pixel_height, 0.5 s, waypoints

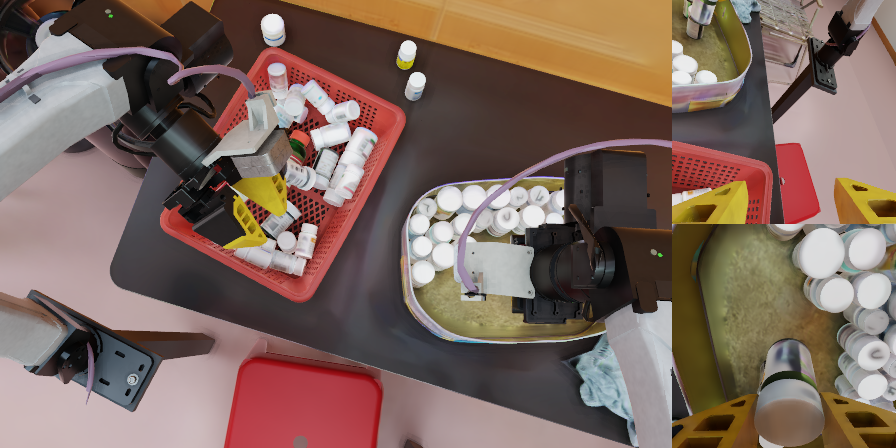R 221 629 73, -7 99 9, 2 -9 100, 29. L -69 550 120, 66 45 -60, -35 -52 -78, 44. Camera 768, 1 98 21, 100 -1 0

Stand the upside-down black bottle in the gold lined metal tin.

R511287088490504494493 L266220218501499501501
